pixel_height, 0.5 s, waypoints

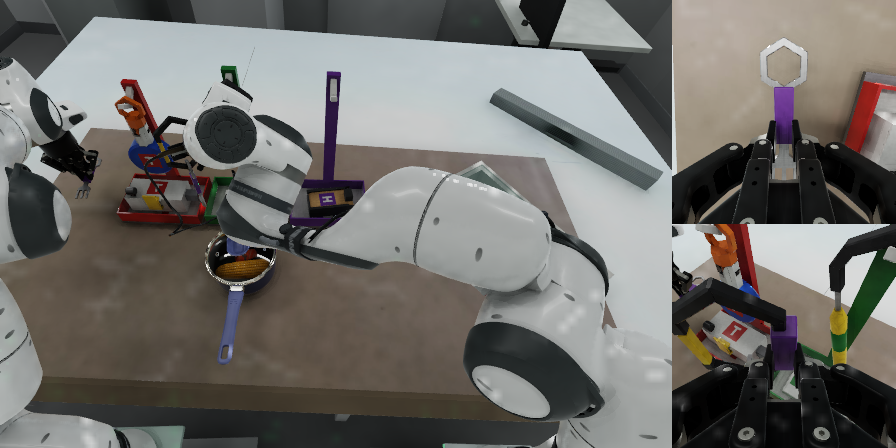R -251 515 551, -40 65 65, 85 1 52, 19. L -655 759 666, -3 100 7, 99 2 13, 18. Camera 851, 4 82 57, 100 -5 0

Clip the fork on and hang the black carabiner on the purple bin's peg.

R202144336500500499481 L074180172500534497482
